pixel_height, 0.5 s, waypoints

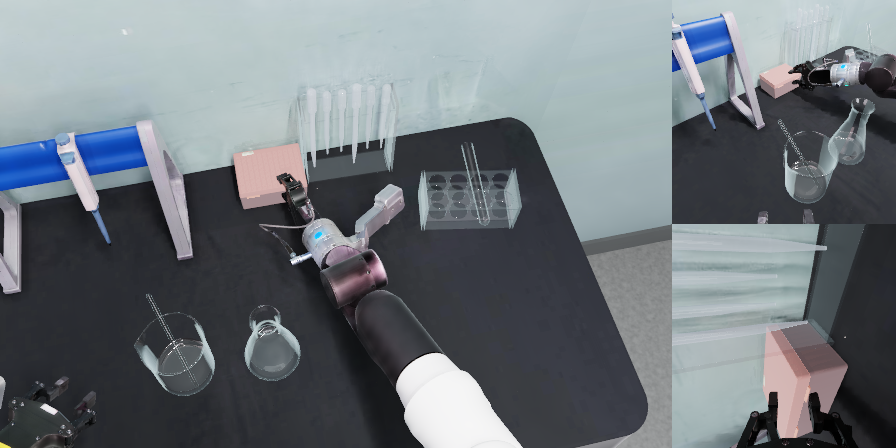R -81 1047 644, -41 39 83, 17 92 -35, 29. L -332 916 258, 37 55 75, 90 0 -44, 35. Camera 1103, 0 88 48, 100 0 0

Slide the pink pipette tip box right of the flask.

R289190054500500500501 L072396187500500500501
